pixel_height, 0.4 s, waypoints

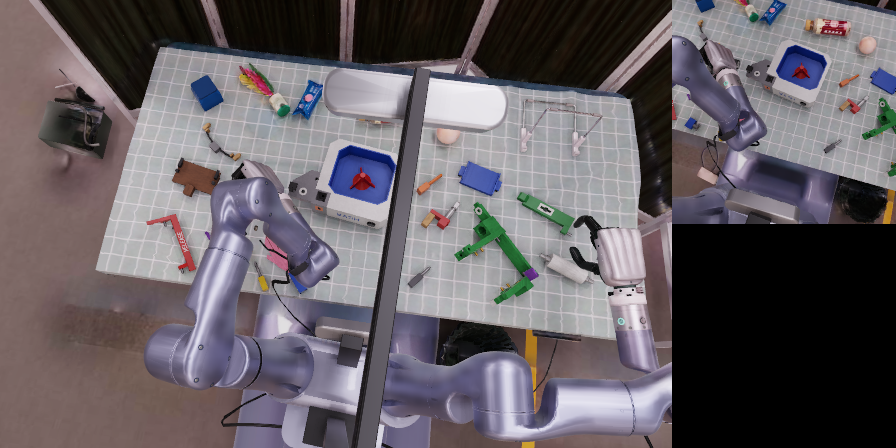R 477 898 239, -58 68 45, -4 -57 82, 40, tips -31 91 118, -48 122 138, -41 79 80, -55 82 68, -71 77 58. L -217 1040 382, -48 87 -8, -14 1 99, 21, tips 9 101 119, 30 116 147, 33 77 94, 46 80 80, 63 78 73. Camera 1177, 0 96 28, 100 0 0

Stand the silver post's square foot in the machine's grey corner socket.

R501230300516460518499 L269152192507516449479i500499500
